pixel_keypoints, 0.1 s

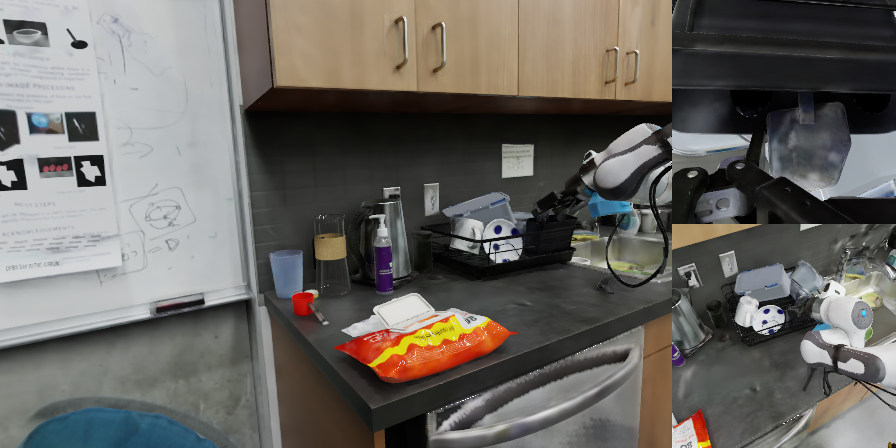R 612 -30 1089, -31 52 80, -90 10 -42, 89. Camera 333, -6 -99 -14

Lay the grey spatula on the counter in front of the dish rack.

R736449517714481516692486519
